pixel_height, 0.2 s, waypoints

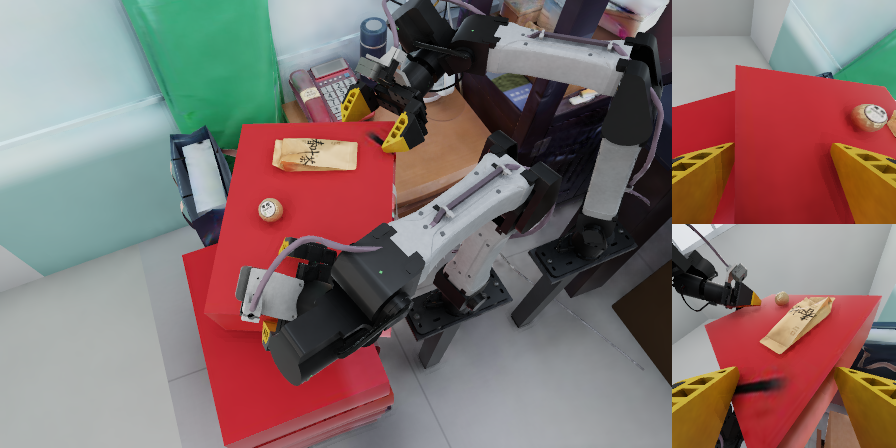R 28 597 524, -68 28 -68, -63 24 74, 94. L -107 626 261, -64 61 47, 23 -43 87, 94. Camera 916, -3 86 51, 100 4 0

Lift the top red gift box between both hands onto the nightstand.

R389124345491495504500 L283236338509518512499
